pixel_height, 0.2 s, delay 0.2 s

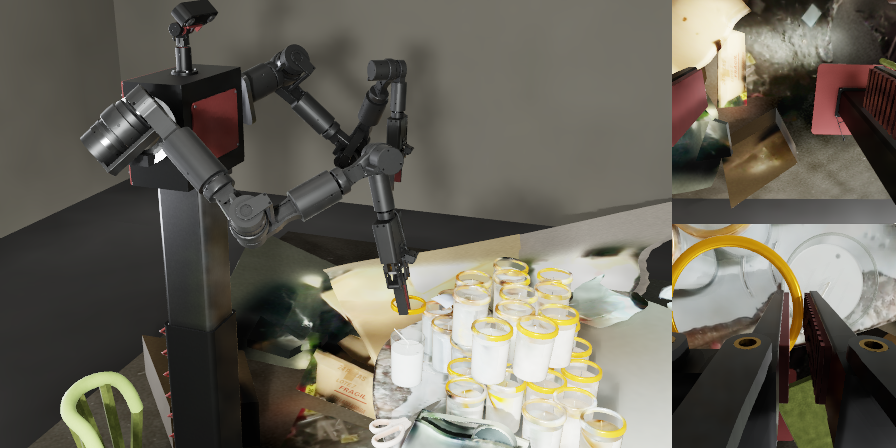R 156 784 1596, 20 98 -7, -34 0 -94, 9. L 179 707 2279, -3 100 -1, -30 -2 -95, 86. Camera 959, 0 34 94, 100 0 0

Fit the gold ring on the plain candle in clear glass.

R404311175500500500491 L394186252500500500500
